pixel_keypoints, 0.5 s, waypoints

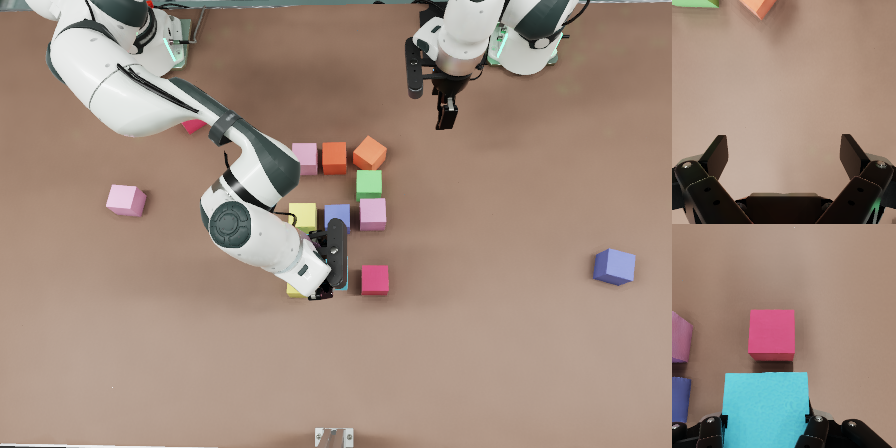R -3 105 923, 43 30 85, 0 94 -33, 54. L 232 -255 989, 2 33 95, -1 -95 33, 88. Camera 1027, -3 -33 -94

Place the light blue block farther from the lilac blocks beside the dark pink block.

R478570568504575553504596568 L613282500599301501603366498
